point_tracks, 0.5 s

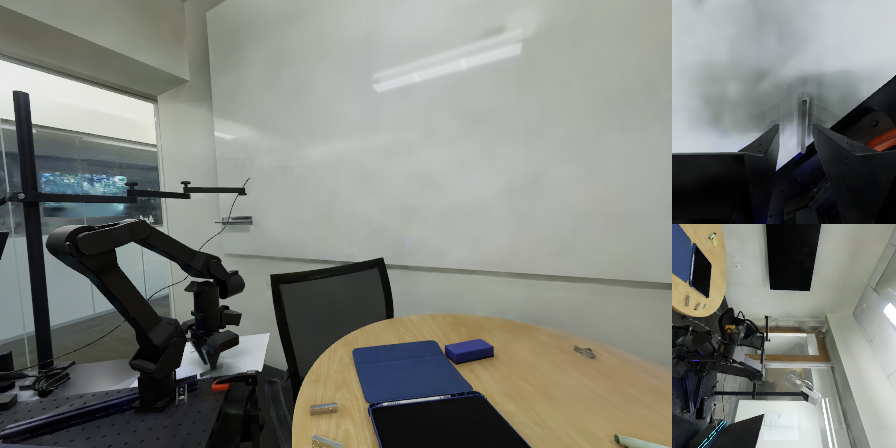R -318 346 671, 2 100 5, 79 1 -62, 30. Camera 436, -4 -100 -7
0: (207.0, 315.1, 0.665)
1: (204.5, 358.8, 0.686)
2: (214.2, 365.4, 0.655)

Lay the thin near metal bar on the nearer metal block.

0: (205.6, 315.9, 0.669)
1: (203.1, 359.4, 0.691)
2: (212.7, 365.9, 0.660)
